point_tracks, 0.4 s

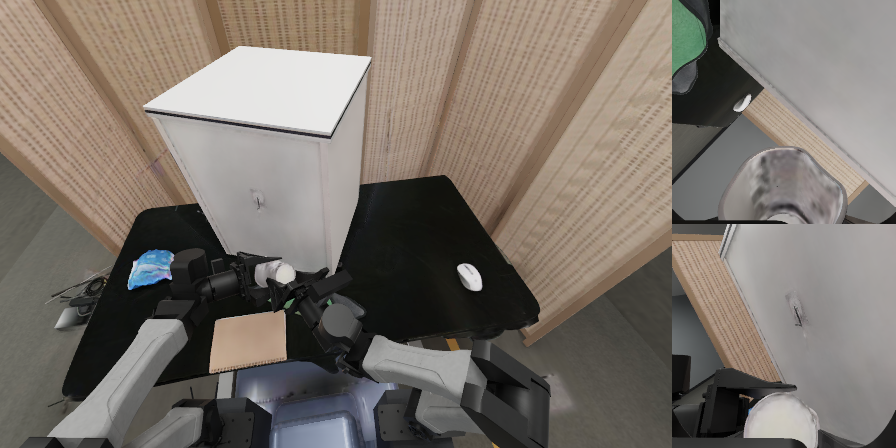R -129 127 632, -59 -71 40, 69 -18 70, 58. L -133 116 634, 83 -20 53, -16 -98 -12, 66. Camera 817, -1 -66 -75
0: (308.9, 322.5, 0.584)
1: (266.2, 284.2, 0.604)
2: (294.2, 273.4, 0.659)
10: (225.9, 290.2, 0.571)
11: (276.0, 255.8, 0.629)
12: (282.6, 290.9, 0.639)

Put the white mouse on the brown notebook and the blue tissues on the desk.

0: (308.9, 322.5, 0.584)
1: (263.1, 285.4, 0.599)
2: (296.8, 272.5, 0.665)
10: (226.3, 291.0, 0.572)
11: (276.1, 256.8, 0.631)
12: (282.7, 291.1, 0.641)
